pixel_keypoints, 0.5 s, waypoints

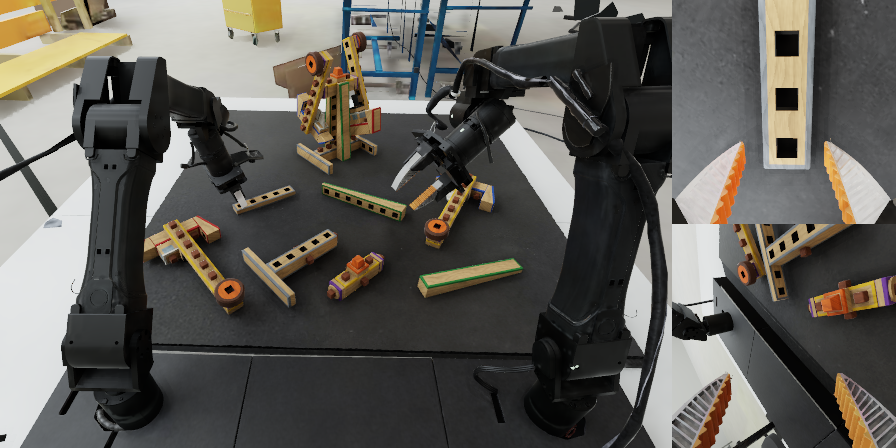R 128 -54 614, -72 67 18, 58 44 68, 63. L -237 -67 874, 20 65 74, 55 55 -63, 47. Camera 557, 1 -77 -64

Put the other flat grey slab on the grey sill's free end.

R630378500565434503584469498 L383404505410470507399453502
